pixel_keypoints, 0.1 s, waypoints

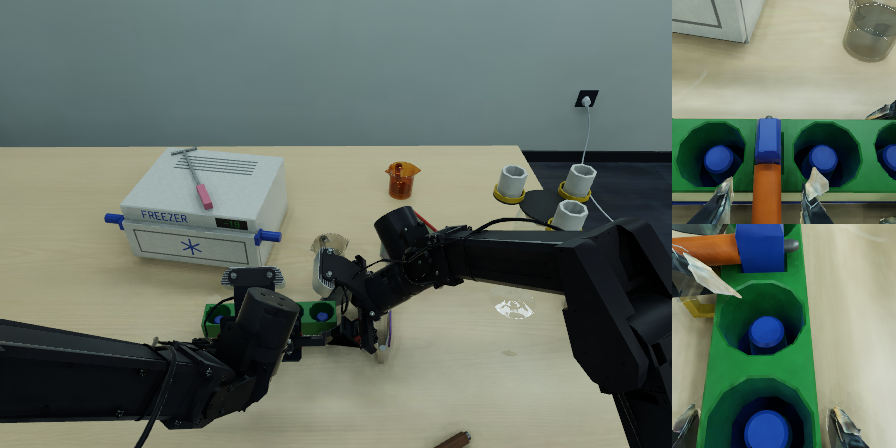R -18 151 723, -78 49 39, -1 -63 77, 64. L -99 147 677, -1 -9 100, 100 -2 1, 35. Camera 605, 0 -76 -65

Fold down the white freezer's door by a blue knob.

R551590497485674490486606495 L421699496453651497412653496
